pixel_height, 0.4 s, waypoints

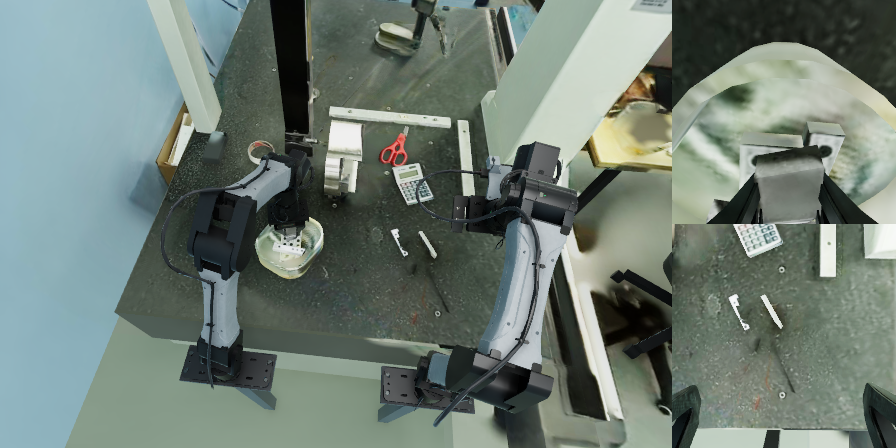R 302 627 397, 2 89 46, 100 2 -9, 98. L -101 879 514, 2 100 -7, 99 -1 16, 32. Camera 932, 2 85 52, 100 -2 0

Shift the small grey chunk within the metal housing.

L292223098513482496486
